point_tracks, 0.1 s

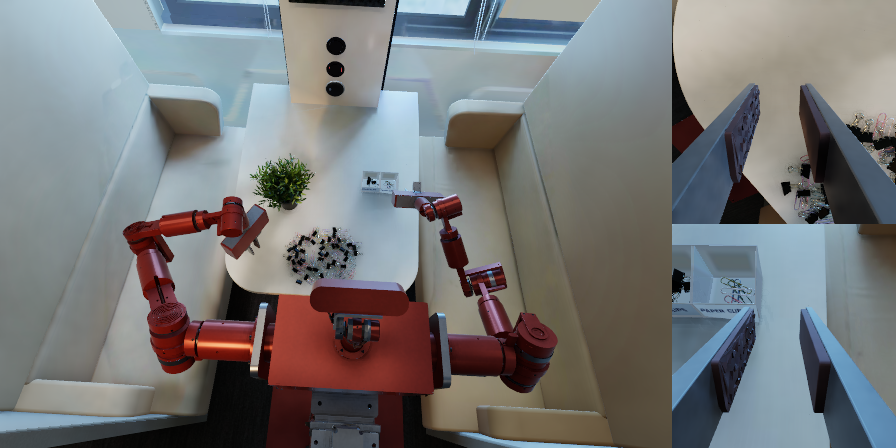R 276 -119 1286, 2 -29 96, 100 5 -1, 26. L -280 83 1186, -2 45 89, 53 -75 39, 24. Camera 1201, 2 -45 -89
0: (416.9, 199.1, 1.171)
1: (404.3, 191.7, 1.286)
2: (416.6, 192.3, 1.285)
10: (246.9, 233.3, 1.079)
11: (258.1, 243.5, 1.195)
12: (250.1, 253.4, 1.177)

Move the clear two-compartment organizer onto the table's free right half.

done
